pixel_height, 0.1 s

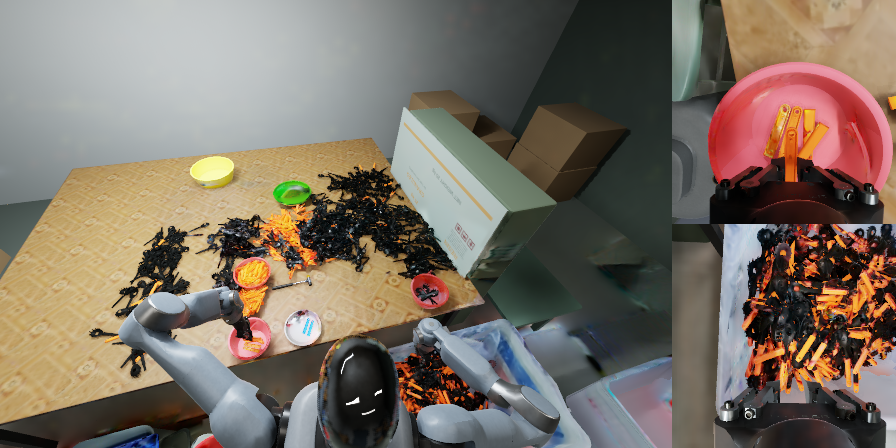R 416 1304 450, 10 99 2, 27 -1 -96, 24. L -326 1238 500, 21 97 -7, -9 10 99, 13. Camera 1310, 2 71 70, 100 -3 0

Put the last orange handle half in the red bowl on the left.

R419358005500500500501 L251339063500500500487
